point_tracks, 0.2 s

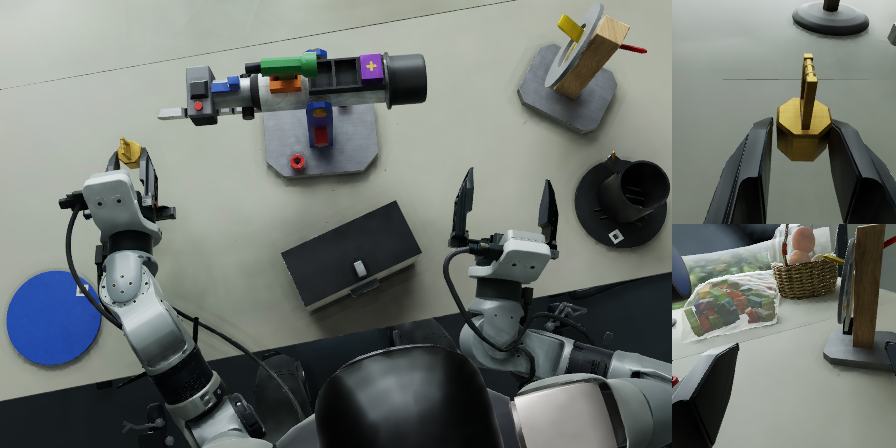R 192 -46 840, 14 -98 15, 98 15 10, 83. L -242 -80 887, -12 -89 45, 99 -14 0, 28. Camera 933, 0 -20 -98
0: (496.0, 289.0, 0.822)
1: (462.9, 175.4, 0.835)
2: (551.0, 189.8, 0.844)
10: (131.3, 247.5, 0.833)
11: (151.3, 153.6, 0.887)
12: (111.2, 159.0, 0.887)

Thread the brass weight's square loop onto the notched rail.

0: (536.8, 311.1, 0.827)
1: (519.0, 197.2, 0.857)
2: (602.1, 226.8, 0.863)
10: (148.6, 215.0, 0.827)
11: (161.6, 124.0, 0.881)
12: (144.6, 125.3, 0.881)
